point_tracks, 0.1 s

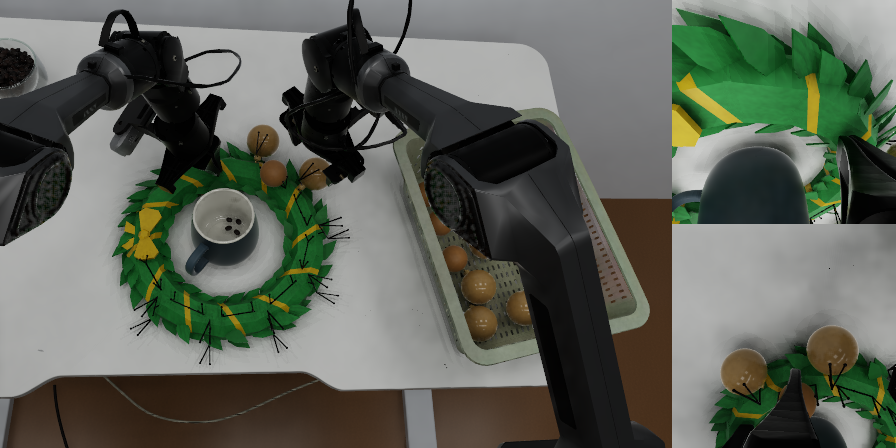R -25 -92 874, -13 33 93, 63 76 -17, 68. L -178 -81 903, 21 38 90, 44 -86 26, 0. Camera 850, 12 -41 -90
0: (328.4, 114.6, 0.761)
1: (297.9, 133.9, 0.881)
2: (337.8, 180.8, 0.866)
10: (174.8, 123.2, 0.795)
11: (214.9, 161.1, 0.906)
12: (208.0, 172.9, 0.900)

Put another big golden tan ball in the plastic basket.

0: (327.8, 132.0, 0.800)
1: (298.3, 147.4, 0.920)
2: (336.5, 193.3, 0.905)
10: (175.1, 130.4, 0.804)
11: (214.0, 167.8, 0.915)
12: (207.0, 179.6, 0.909)
